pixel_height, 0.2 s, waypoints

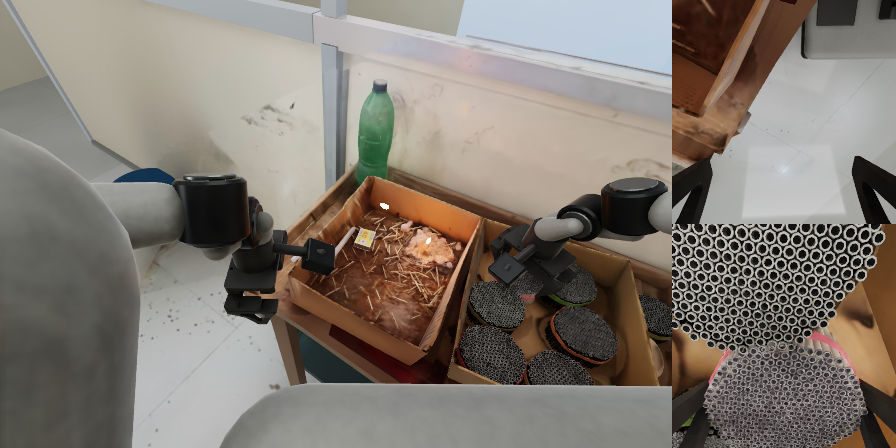R 351 534 366, 0 100 -1, -55 1 84, 86. L -110 452 282, 1 100 -1, -1 -1 -100, 89. Base. Camera 572, 0 72 69, 100 0 0

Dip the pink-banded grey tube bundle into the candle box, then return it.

R518277038499500500459 L266293120 B499501500
